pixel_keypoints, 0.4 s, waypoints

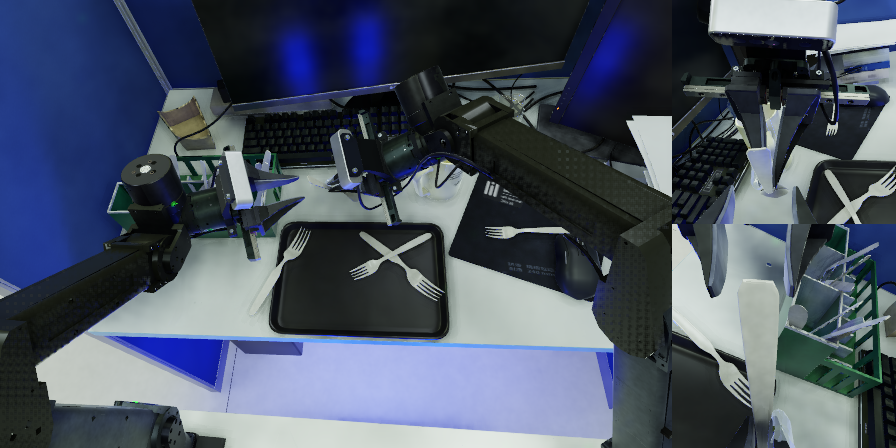R 0 -59 657, -81 31 50, -23 -95 20, 7. L -60 -49 617, 96 -24 13, 27 93 -24, 28. Camera 723, -9 -49 -87

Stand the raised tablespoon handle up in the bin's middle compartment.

R570397500501452501499433499 L396471515482465509473415509
